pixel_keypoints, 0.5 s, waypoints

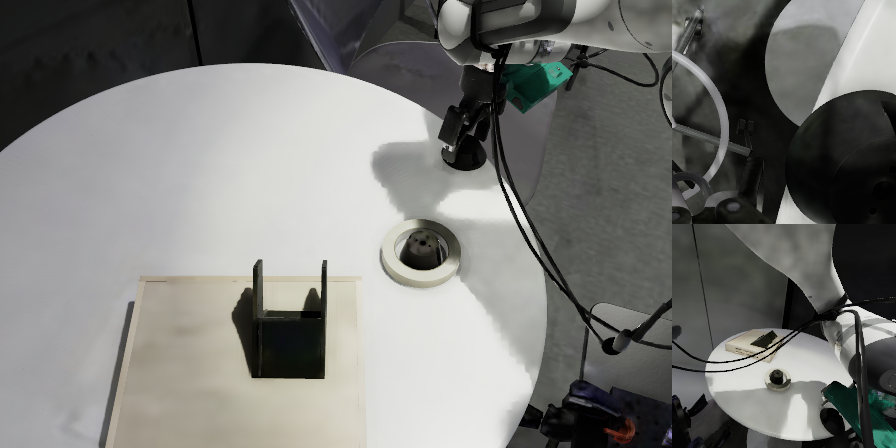R 210 -121 1239, -14 74 66, -66 43 -62, 84. Camera 884, 0 -64 -77

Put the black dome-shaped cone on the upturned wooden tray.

R649297497640381488619402507
